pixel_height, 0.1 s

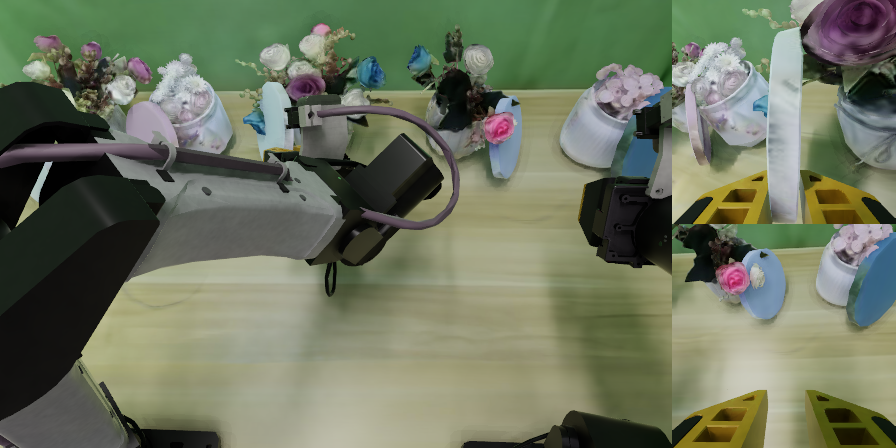R 253 377 227, 5 69 73, 100 -1 -5, 19. L -70 471 350, -48 35 81, 86 34 37, 12. Camera 575, -1 88 47, 100 1 0

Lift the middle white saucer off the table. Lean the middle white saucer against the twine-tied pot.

R621185213503498502501 L273156095497500512488
